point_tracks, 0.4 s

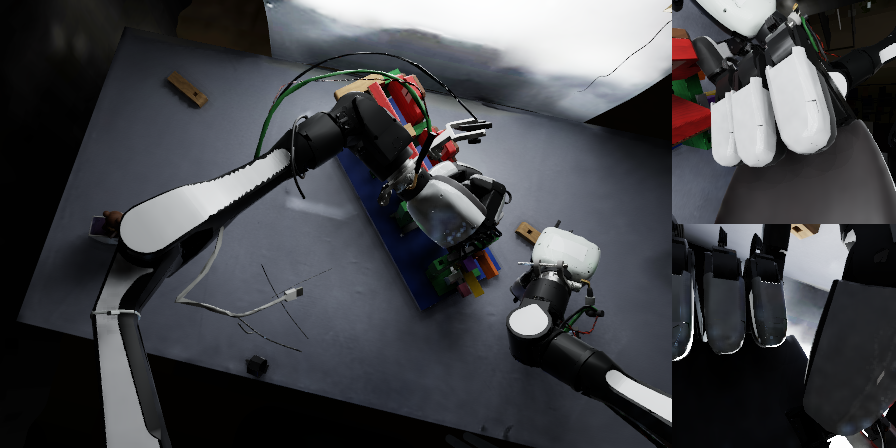R 334 85 943, -34 -2 94, -63 75 -21, 42, tips 43 107 72, 47 39 78, 26 78 11, 41 75 -2, 54 74 -18. L 219 -41 818, 41 5 91, 44 86 -25, 40, tips 39 -104 77, 40 -37 80, 23 -72 15, 36 -75 1, 52 -72 -12. Camera 985, 0 -24 -97
0: (588.6, 282.8, 0.830)
1: (544.5, 260.5, 0.949)
2: (524.2, 288.7, 0.936)
3: (0.043, 0.107, 0.072)
4: (0.047, 0.039, 0.078)
5: (0.026, 0.078, 0.011)
6: (0.041, 0.075, -0.002)
7: (0.054, 0.074, -0.018)
10: (470.1, 187.2, 0.708)
11: (496.4, 213.8, 0.810)
12: (475.3, 178.8, 0.825)
13: (0.039, -0.104, 0.077)
14: (0.040, -0.037, 0.080)
15: (0.023, -0.072, 0.015)
16: (0.036, -0.075, 0.001)
17: (0.052, -0.072, -0.012)

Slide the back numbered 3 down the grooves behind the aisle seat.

0: (588.6, 282.9, 0.830)
1: (544.0, 261.3, 0.949)
2: (524.7, 287.9, 0.937)
4: (0.047, 0.038, 0.078)
10: (470.1, 188.5, 0.711)
11: (488.3, 202.4, 0.818)
12: (481.4, 190.8, 0.823)
